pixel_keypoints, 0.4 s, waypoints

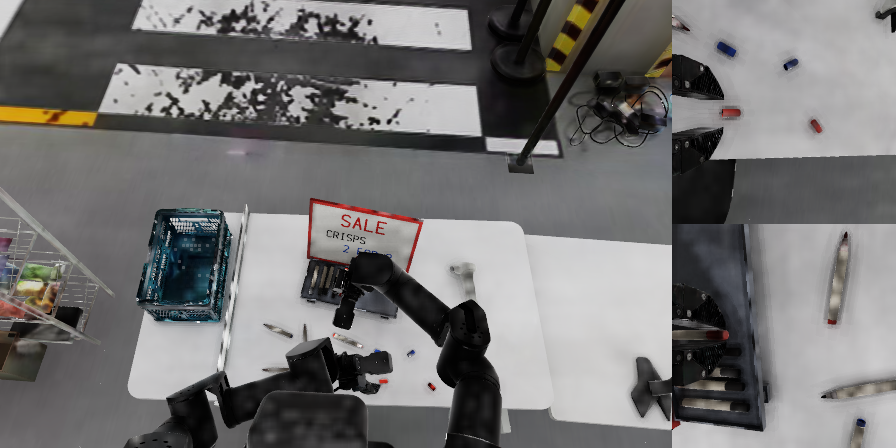R 19 200 1391, -14 28 95, -95 -30 -6, 10. L 104 426 1282, 49 39 78, 6 88 -48, 29. Camera 1380, 2 -48 -88

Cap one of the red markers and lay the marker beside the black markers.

R513590500510602500503598500 L518721501538746499536715502
